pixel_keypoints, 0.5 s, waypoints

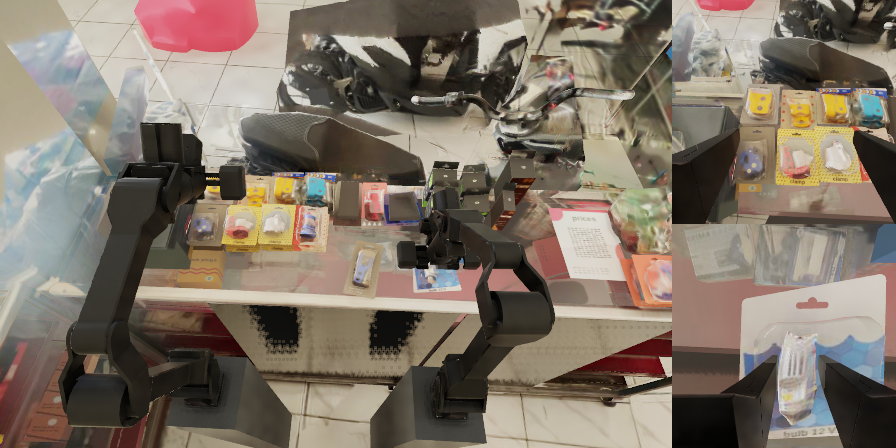R 235 103 932, -1 42 91, 100 1 1, 27. L -257 -93 748, 2 -25 97, 100 2 -2, 86. Camera 852, 1 -54 -84

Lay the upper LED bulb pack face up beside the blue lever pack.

R615527425582551437619551437 L347444500398431500346430500
